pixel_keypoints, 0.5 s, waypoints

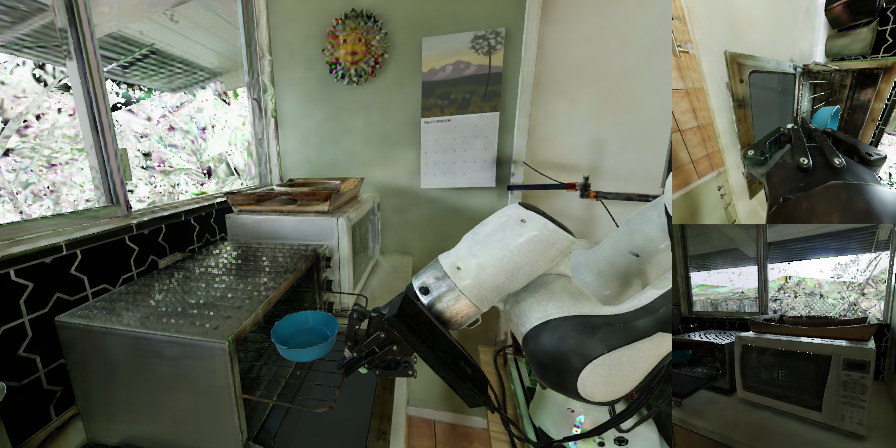R 18 220 467, -67 66 33, -70 -72 1, 11. Camera 477, -4 -97 -23

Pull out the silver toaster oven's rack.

R573648500520720500511706500
